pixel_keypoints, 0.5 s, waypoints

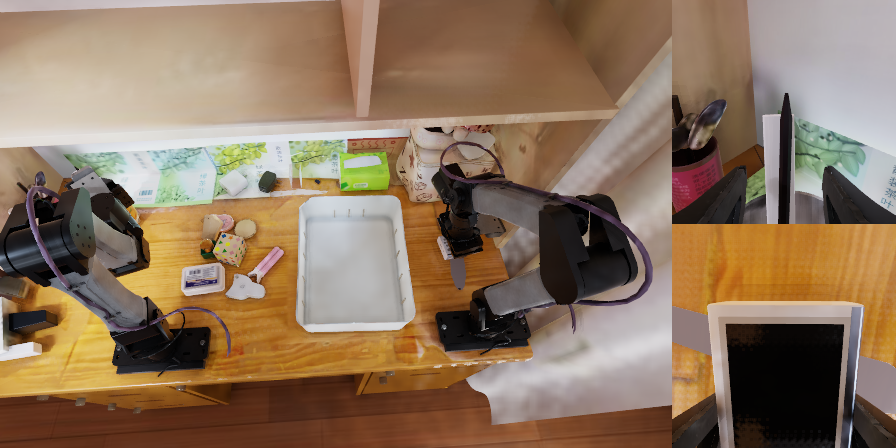R 297 49 912, 20 44 87, 22 85 -48, 57. L -567 -89 858, -69 -62 38, 72 -60 34, 39. Camera 858, 0 -51 -86

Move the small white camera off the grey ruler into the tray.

R627495490616512488627549490 L281490502270432505243455501
